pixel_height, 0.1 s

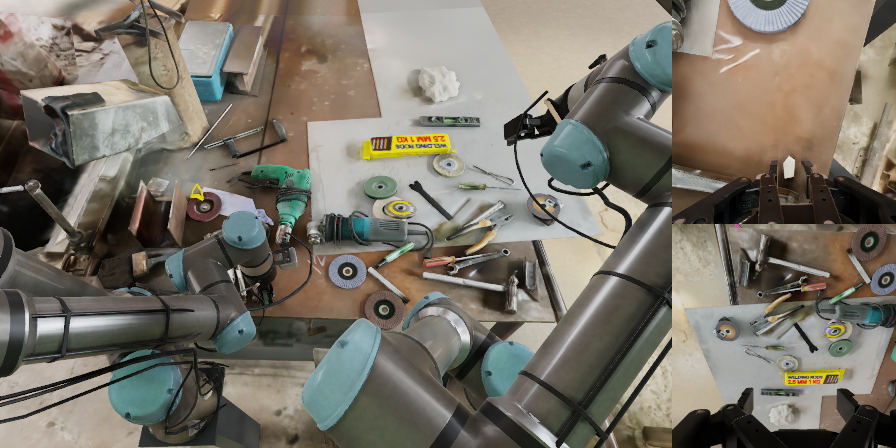R 360 535 539, -1 88 48, -100 -1 -1, 87. L -184 942 414, 0 100 0, 23 0 -97, 29. Camera 969, -1 83 55, 100 1 0

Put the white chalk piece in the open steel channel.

L269294022500500500499
